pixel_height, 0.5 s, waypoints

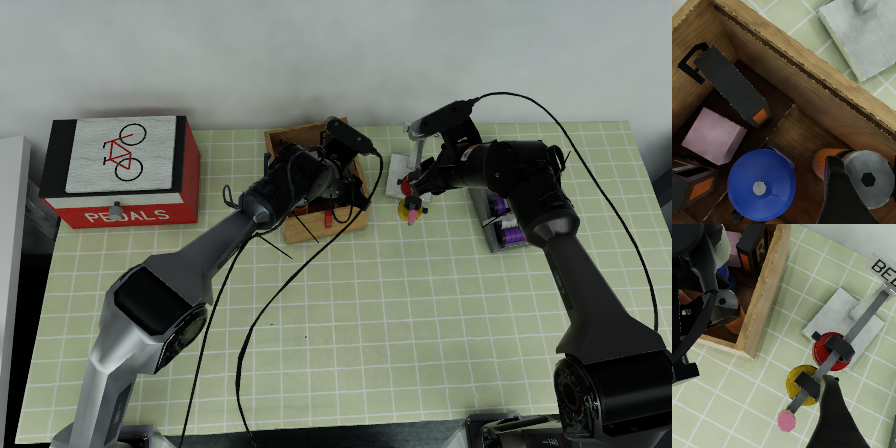R 182 684 415, -22 85 48, 87 -5 50, 36. L 47 787 438, 32 86 39, 78 0 -63, 29. Camera 909, 4 91 42, 100 -4 0

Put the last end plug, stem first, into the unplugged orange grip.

R434167225500499501499 L345188110500500501489
